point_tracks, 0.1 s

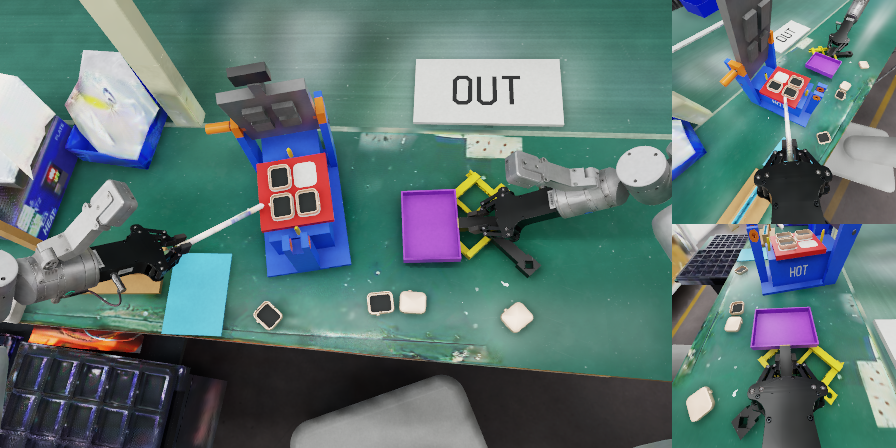R 243 -4 851, -74 24 62, 2 -92 38, 20. L -238 32 760, 64 -18 75, 60 72 -35, 10. Camera 857, -12 -35 -93
0: (549.2, 203.1, 0.776)
1: (479.1, 232.6, 0.843)
2: (477.1, 211.1, 0.859)
10: (101.9, 263.3, 0.671)
11: (184.8, 252.0, 0.755)
12: (175.0, 237.4, 0.766)

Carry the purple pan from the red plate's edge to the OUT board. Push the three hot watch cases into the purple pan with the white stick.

0: (502.2, 155.3, 0.795)
1: (438.8, 190.1, 0.861)
2: (435.9, 177.2, 0.870)
10: (101.6, 263.5, 0.671)
11: (182.9, 249.6, 0.757)
12: (176.4, 240.0, 0.764)
